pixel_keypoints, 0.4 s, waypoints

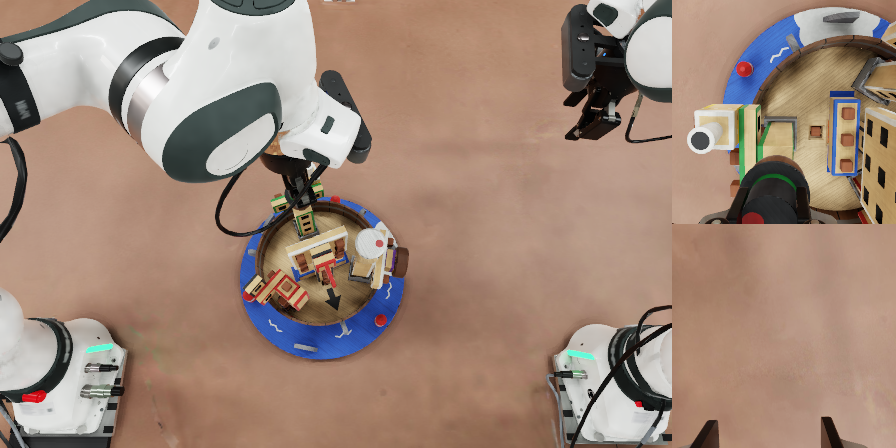R 403 -179 669, 0 32 95, 16 -93 32, 65. L -62 -55 614, 0 35 94, 37 87 -33, 32. Camera 849, 0 -32 -95

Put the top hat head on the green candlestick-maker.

R782271499735375501733315498 L452390509462457517458440499
